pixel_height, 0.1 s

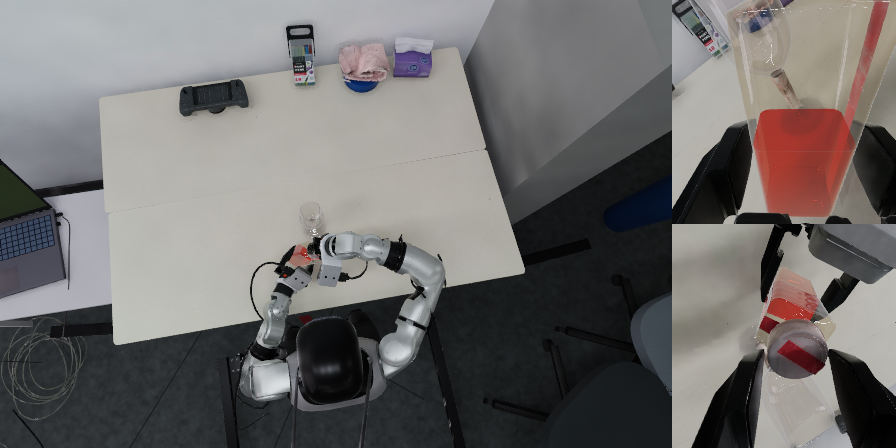R -48 1055 193, -42 90 7, -90 -42 7, 38. L -93 1146 197, 39 28 88, 78 40 -48, 56. Camera 1238, 0 97 24, 100 0 0

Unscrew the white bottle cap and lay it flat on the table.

R317251183517463497493 L303256093500501500495
